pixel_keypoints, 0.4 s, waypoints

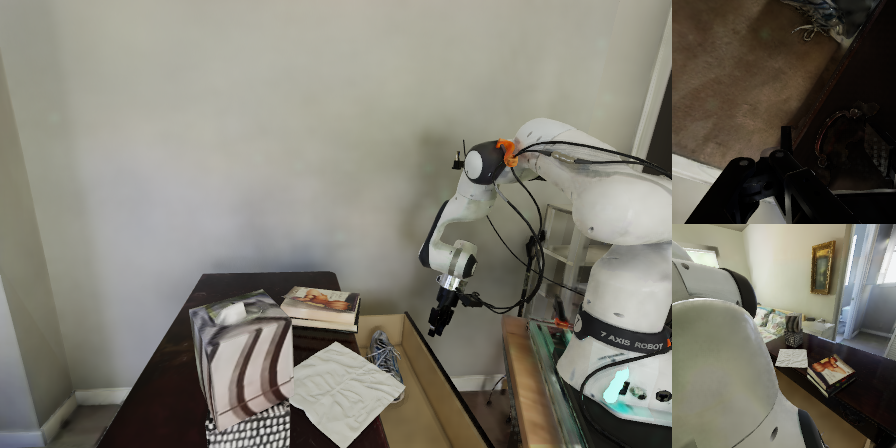R 358 395 1178, -32 95 4, -66 -19 -73, 57. Camera 513, 4 -96 -27

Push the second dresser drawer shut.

R605632500597679495584675497
